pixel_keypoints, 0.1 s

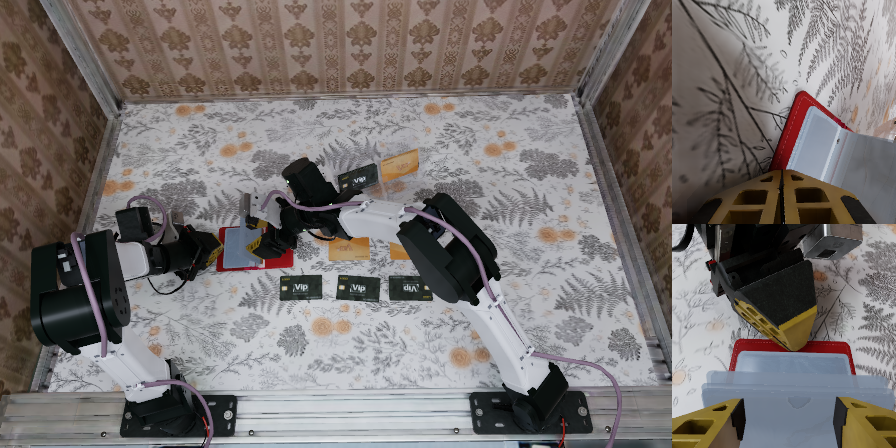R -167 24 1027, -85 31 42, -8 -87 50, 46. L -246 48 1062, 62 -13 78, 46 -74 -49, 0. Camera 947, -3 -50 -86

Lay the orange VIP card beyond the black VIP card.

R461495512413541515414503512 L333553502385532501381546503
